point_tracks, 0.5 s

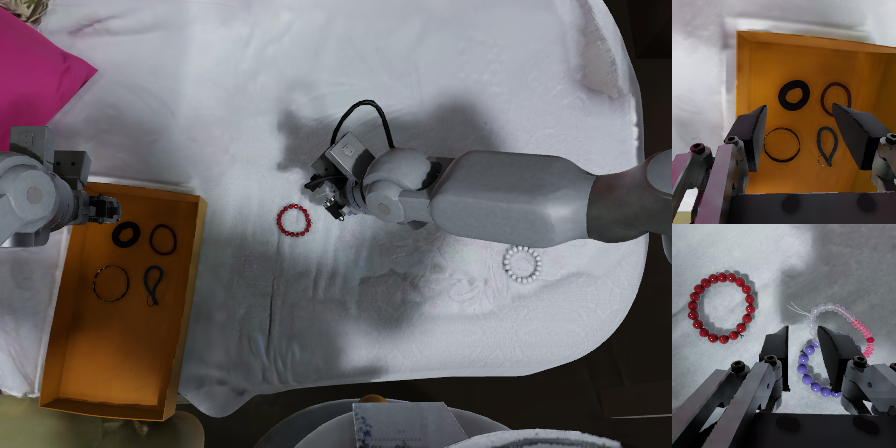R -8 -46 1130, -31 2 95, 68 -70 23, 25. L -362 -15 998, 0 5 100, 100 0 0, 55. Camera 1099, 0 -31 -95
0: (354.5, 193.3, 1.016)
1: (322.6, 206.7, 1.125)
2: (340.1, 188.9, 1.136)
10: (67.7, 208.1, 0.879)
11: (124.7, 214.0, 0.998)
12: (75.7, 214.2, 0.999)

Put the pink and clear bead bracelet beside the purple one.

0: (353.8, 192.3, 1.031)
1: (327.7, 200.4, 1.143)
2: (335.4, 192.6, 1.147)
10: (67.7, 208.2, 0.879)
11: (124.9, 214.1, 0.998)
12: (75.5, 214.2, 0.999)
